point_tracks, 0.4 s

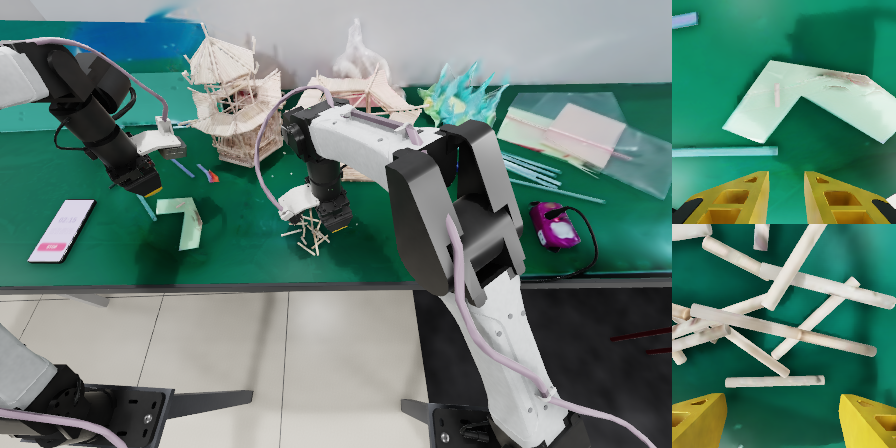R -16 -25 608, 3 49 87, -43 -78 45, 57. L -373 -78 556, 3 50 87, 65 65 -39, 17. Camera 528, -3 -50 -86
0: (325.2, 178.3, 0.504)
1: (336.3, 226.3, 0.591)
2: (321.7, 199.9, 0.626)
10: (106.8, 140.1, 0.452)
11: (154.8, 191.1, 0.548)
12: (147.6, 180.1, 0.563)

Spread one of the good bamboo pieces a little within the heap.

0: (321.0, 167.5, 0.451)
1: (325.7, 217.9, 0.546)
2: (320.6, 189.4, 0.573)
10: (106.9, 139.9, 0.452)
11: (154.9, 191.1, 0.548)
12: (147.6, 180.0, 0.563)
